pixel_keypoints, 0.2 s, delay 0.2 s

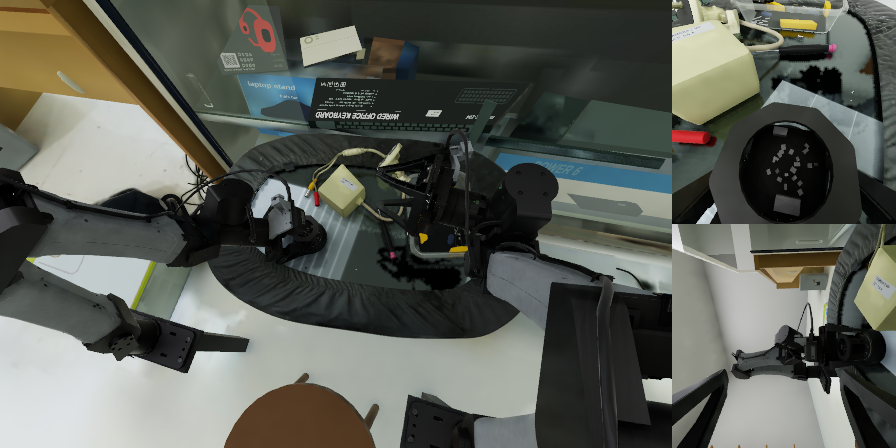R 79 -53 480, -93 -27 25, 12 41 90, 98. L -57 24 648, 87 7 49, 16 90 -41, 63. Camera 612, -13 -39 -91

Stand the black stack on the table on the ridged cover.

R628479500551417495549477504 L417512500477556488470480511
